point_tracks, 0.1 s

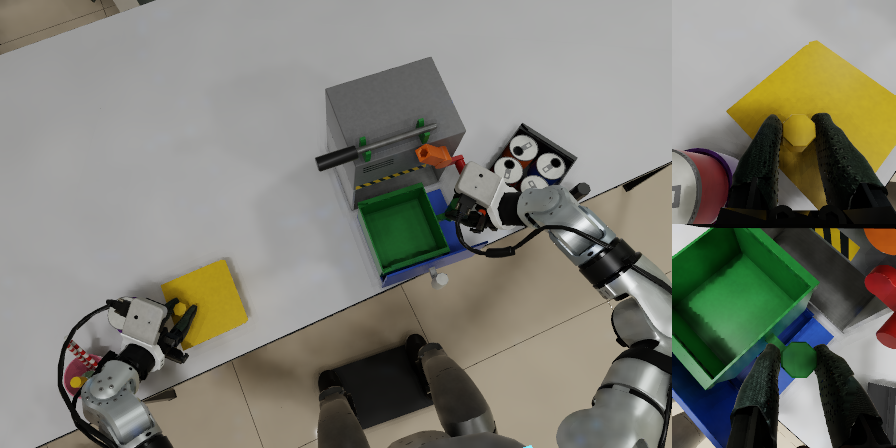R 197 -28 810, -57 -4 82, 45 -86 26, 22. L -245 136 787, 28 -50 82, 93 34 -11, 20. Camera 869, 0 -29 -96
0: (519.4, 208.4, 0.711)
1: (450.7, 217.9, 0.804)
2: (460.4, 196.3, 0.815)
10: (136.7, 364.8, 0.689)
11: (193.7, 313.9, 0.785)
12: (171.2, 304.9, 0.789)

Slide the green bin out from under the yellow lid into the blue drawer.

0: (524.2, 206.8, 0.711)
1: (457.2, 210.3, 0.807)
2: (461.8, 200.0, 0.812)
10: (136.7, 364.7, 0.689)
11: (188.1, 311.6, 0.786)
12: (176.8, 307.1, 0.788)
